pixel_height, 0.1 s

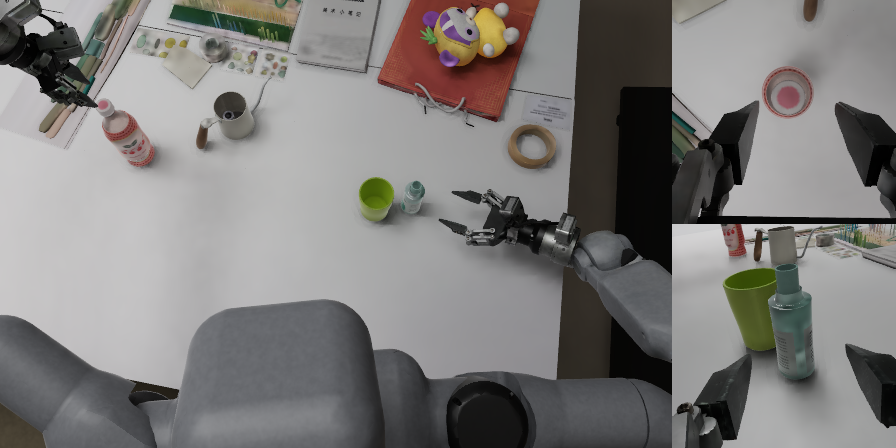R 222 1076 390, -86 29 43, 45 0 89, 65. L -452 884 542, 25 96 12, 40 1 -92, 51. Camera 1159, -1 95 31, 100 1 0

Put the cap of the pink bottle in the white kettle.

R450207084500500500501 L078093279503489493503
